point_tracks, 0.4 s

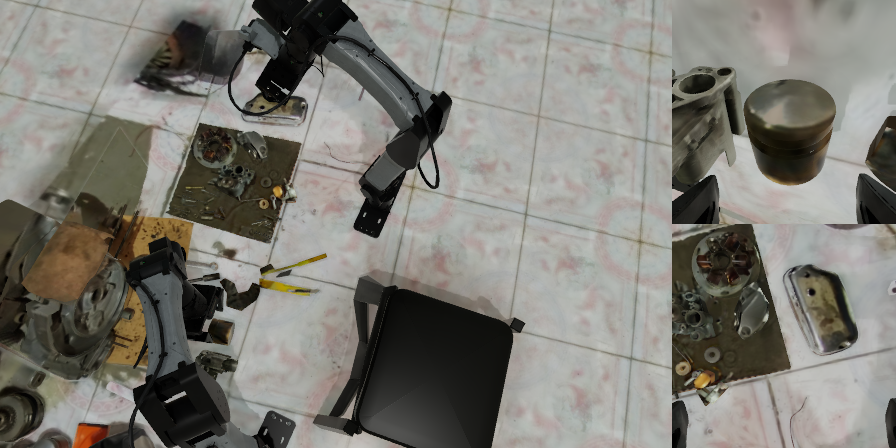R -114 -297 913, -39 9 92, 44 -85 27, 98. L -269 217 974, 20 56 80, 18 -82 53, 70. Camera 1076, 0 -29 -96
0: (298.3, 51.8, 0.803)
1: (266.0, 100.5, 0.898)
2: (293.7, 55.9, 0.929)
10: (186.3, 300.4, 0.878)
11: (218.9, 305.0, 0.998)
12: (205.2, 344.2, 0.950)

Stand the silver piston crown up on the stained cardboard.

10: (183.9, 303.1, 0.905)
11: (222.3, 308.0, 1.020)
12: (209.6, 346.4, 0.970)
